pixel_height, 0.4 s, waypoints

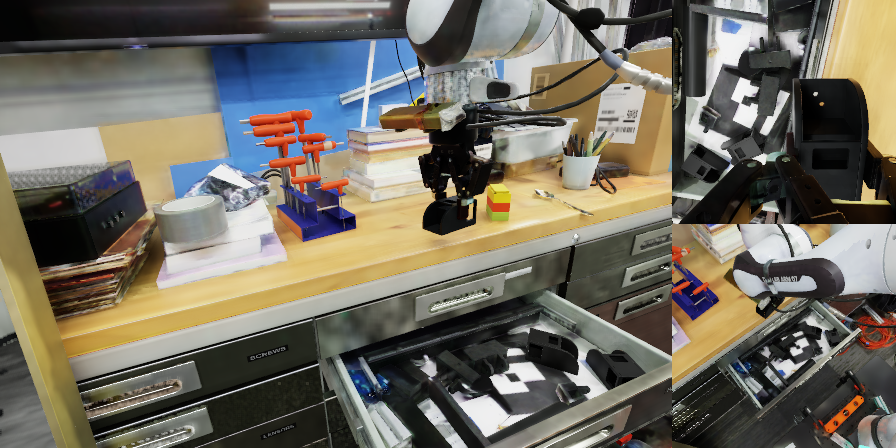R 184 189 532, 1 100 -4, -46 4 89, 46. Camera 598, -3 35 94, 100 8 0

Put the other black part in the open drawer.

R534262355504483502460
